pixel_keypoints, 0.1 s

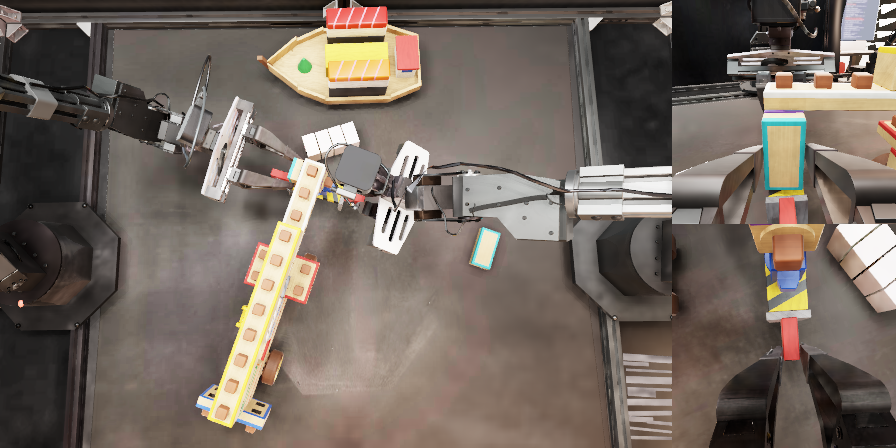R 41 -38 647, -49 -4 87, 32 -94 13, 11. L -66 -77 612, 95 32 -4, -32 94 -11, 31. Camera 697, 0 -13 -99

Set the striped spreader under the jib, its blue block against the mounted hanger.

R573461503522473504526455502 L381385506454433509458413503
